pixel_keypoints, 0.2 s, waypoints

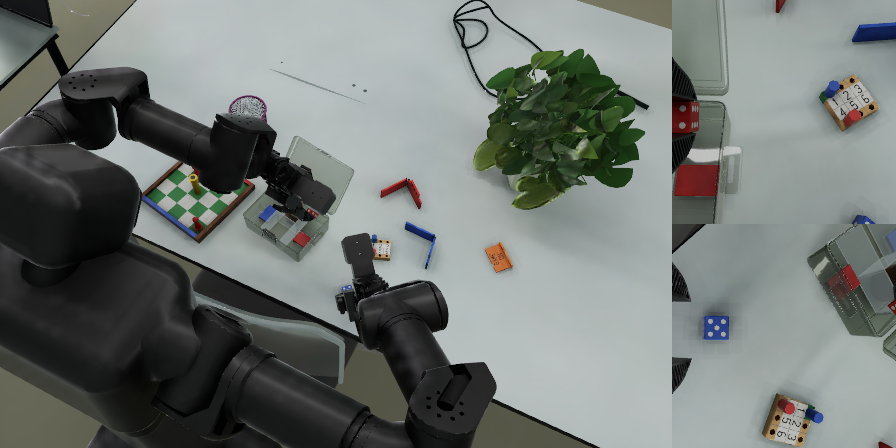R 40 144 1263, -14 4 99, 96 -23 15, 38. L -52 -32 1348, 33 35 88, -56 82 -12, 21. Camera 1236, 0 -51 -86

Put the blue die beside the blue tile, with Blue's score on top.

R531620500504618499533605500 L455443500472486501480469500
